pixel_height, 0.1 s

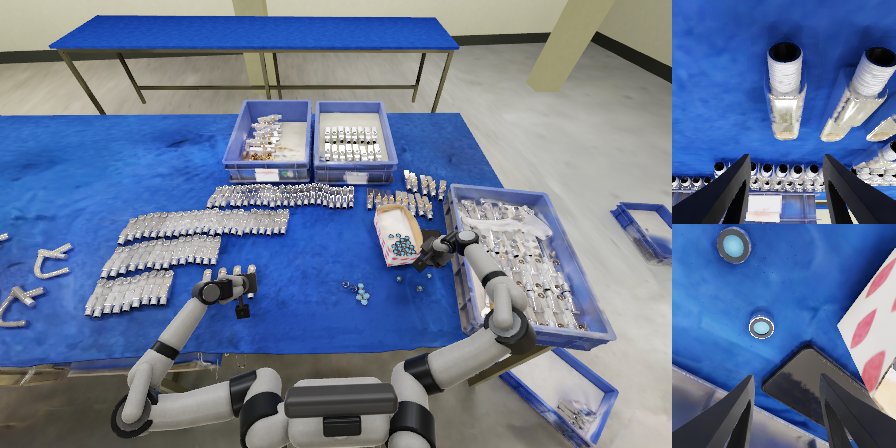R 375 920 573, 5 99 10, -61 -5 79, 41. L -308 933 489, -8 84 54, -99 1 -15, 45. Camera 1013, 1 77 63, 100 -2 0

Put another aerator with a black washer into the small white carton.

R433265084497500499502 L247282080500500500501
